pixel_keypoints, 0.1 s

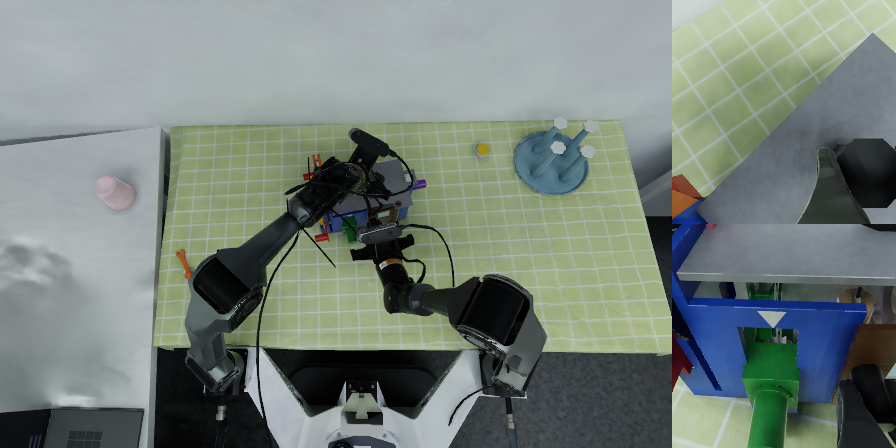R 92 7 981, -18 -62 76, 97 -25 3, 16. L 73 -101 915, 33 -11 94, 83 50 -23, 34. Camera 999, -6 -33 -94

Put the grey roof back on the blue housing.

R552557500534506500543503500 L517433503541440504525425501
